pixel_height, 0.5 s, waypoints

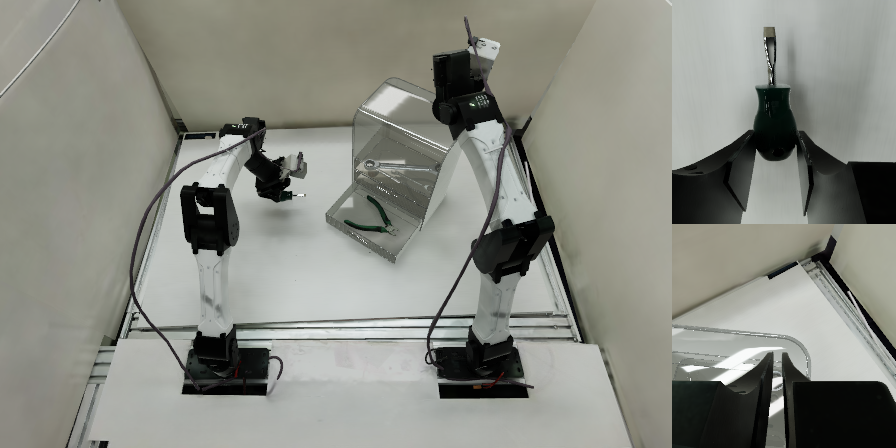R 283 593 693, 48 39 79, 86 -2 -52, 7. L -192 871 649, 48 87 3, 2 2 -100, 33. Camera 956, -2 85 53, 100 3 0

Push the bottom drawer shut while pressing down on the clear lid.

R461110340503500501499 L307194103512507501467
